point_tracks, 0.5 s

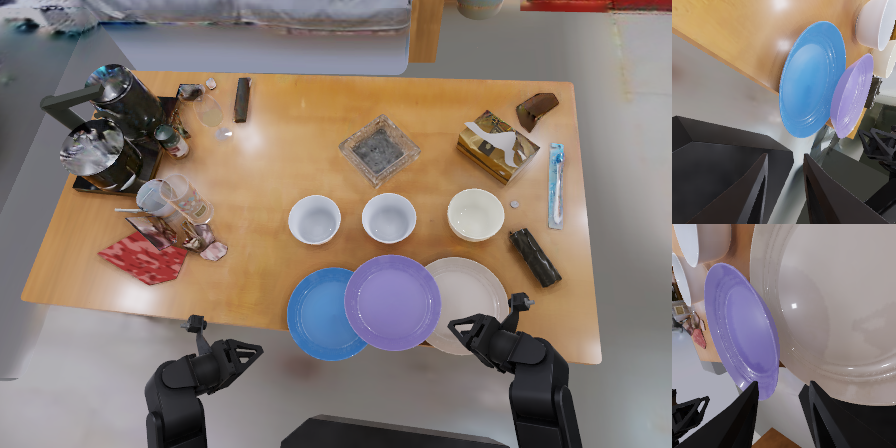R 239 206 803, -53 -8 85, 66 60 46, 38. L -160 253 807, 70 -7 72, 54 -60 -59, 27. Base. Camera 932, -11 -37 -92
0: (514.5, 351.7, 0.702)
1: (451.3, 323.4, 0.790)
2: (467.0, 337.8, 0.817)
10: (196.0, 374.3, 0.722)
11: (259.1, 349.0, 0.794)
12: (248.7, 359.1, 0.821)
base: (0.000, 0.000, 0.000)

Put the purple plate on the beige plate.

0: (491.9, 347.1, 0.744)
1: (434.1, 321.5, 0.831)
2: (448.3, 334.7, 0.857)
10: (196.1, 374.4, 0.722)
11: (259.1, 349.0, 0.794)
12: (248.7, 359.1, 0.821)
